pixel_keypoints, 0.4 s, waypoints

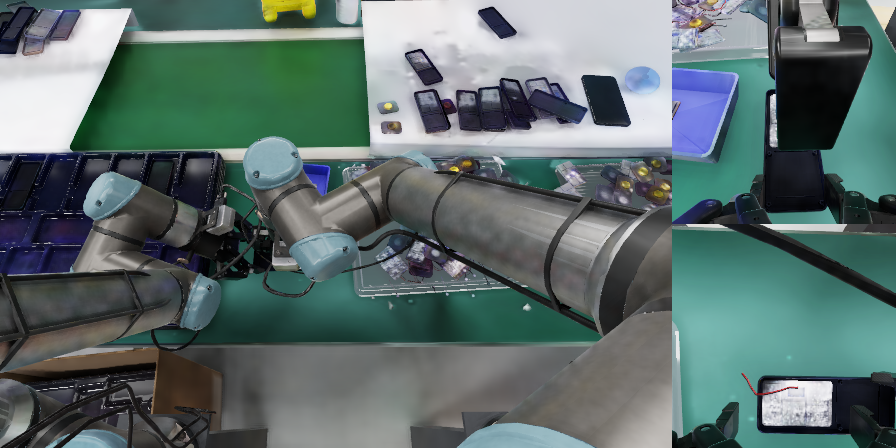R -78 60 768, 1 46 89, -100 1 1, 87. L -159 69 786, 59 37 72, 1 89 -46, 52. Camera 756, -1 -46 -89

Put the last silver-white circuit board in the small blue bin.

R457516539491552535437554533 L376520500423560511424539489
